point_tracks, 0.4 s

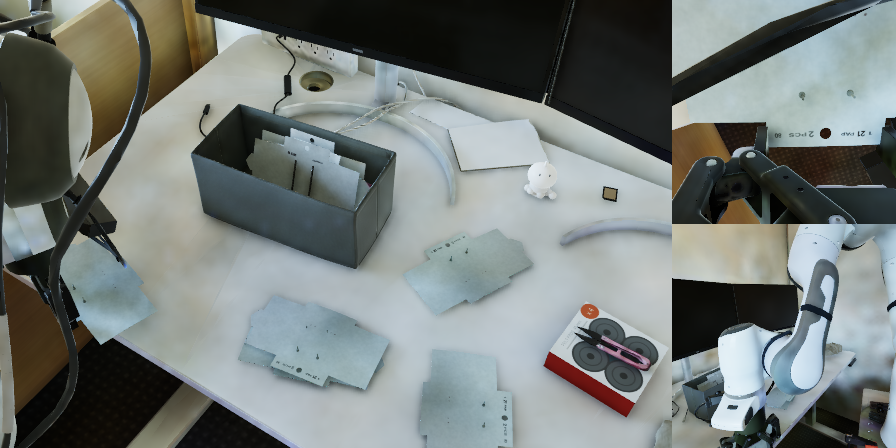R -395 119 1062, 0 69 73, 61 57 -54, 79. Camera 915, 0 -67 -74
0: (33.2, 252.5, 0.974)
1: (43.9, 286.5, 1.088)
2: (72.8, 331.0, 1.035)

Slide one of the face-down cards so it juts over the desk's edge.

0: (15.1, 253.3, 1.000)
1: (27.7, 288.5, 1.111)
2: (55.5, 325.0, 1.067)
